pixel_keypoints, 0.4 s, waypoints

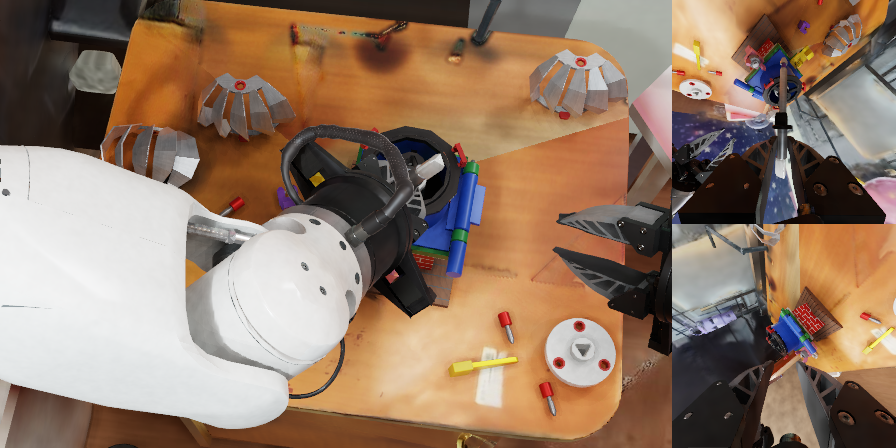R 197 13 788, -76 -29 58, 3 87 49, 30. L 56 -32 729, 39 -36 84, -62 -78 -5, 12. Camera 924, 0 -39 -92

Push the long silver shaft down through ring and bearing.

R867594500736480499731565501 L504492511566375498584402496
